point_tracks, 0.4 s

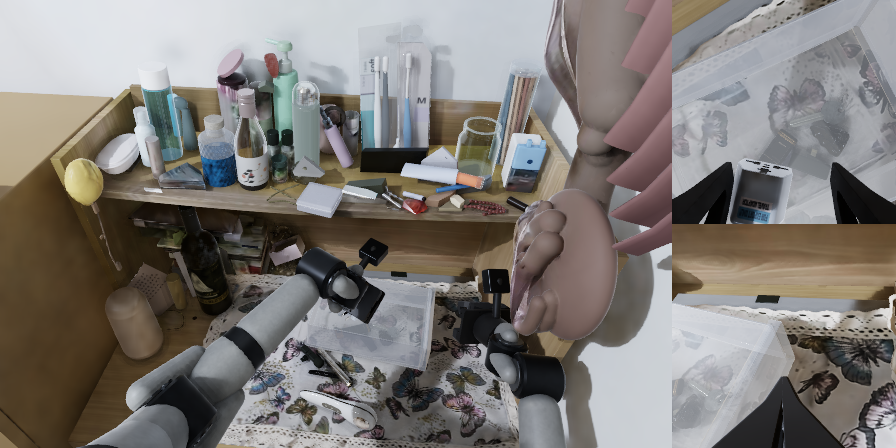R 251 165 852, -23 -23 95, 97 5 25, 0. L 55 157 869, 33 34 88, 79 41 -45, 55. Camera 803, 2 -76 -65
0: (497.1, 335.1, 0.739)
1: (457.1, 306.7, 0.850)
2: (466.1, 306.7, 0.855)
10: (344.7, 288.6, 0.763)
11: (378.2, 310.4, 0.852)
12: (348.0, 292.0, 0.886)

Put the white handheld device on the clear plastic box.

0: (497.1, 335.1, 0.739)
1: (457.2, 306.6, 0.850)
2: (466.1, 306.6, 0.855)
10: (327.1, 285.9, 0.733)
11: (367.7, 314.8, 0.808)
12: (344.1, 292.1, 0.850)
